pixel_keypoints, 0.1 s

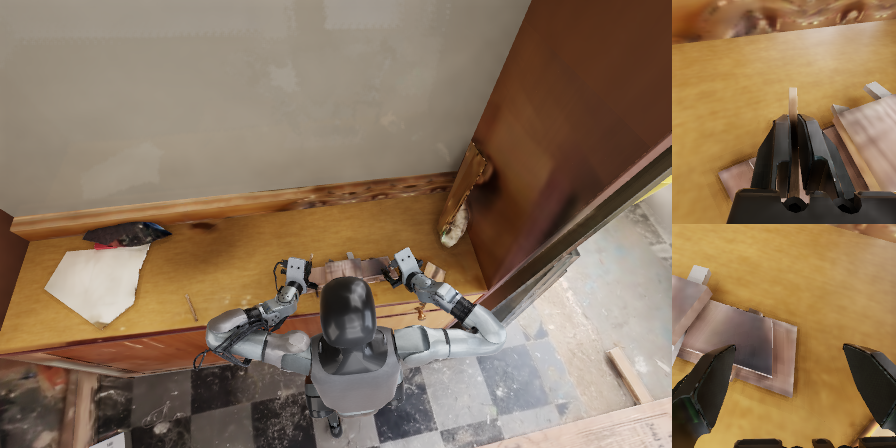R 185 125 1093, -35 -31 88, 88 -42 20, 81. L -86 126 1097, 31 -55 78, 95 19 -24, 6. Camera 1907, -2 -48 -88

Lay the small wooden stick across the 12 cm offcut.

R583593493549570498581555493 L470594494485555496480553493
